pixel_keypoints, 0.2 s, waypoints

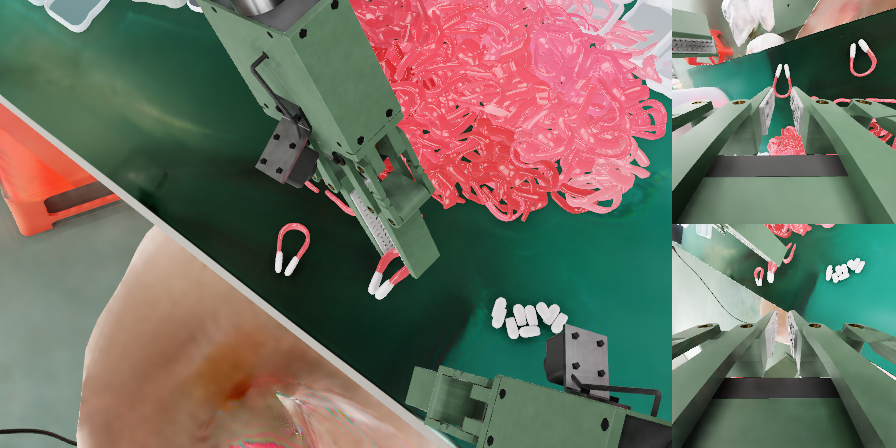R 64 103 663, -40 -2 92, 88 28 39, 14. L 44 12 729, 38 63 67, -61 -37 70, 20. Camera 762, 0 -33 -94

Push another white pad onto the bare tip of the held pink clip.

R721837490584768493625784491 L516362475542516490576557501
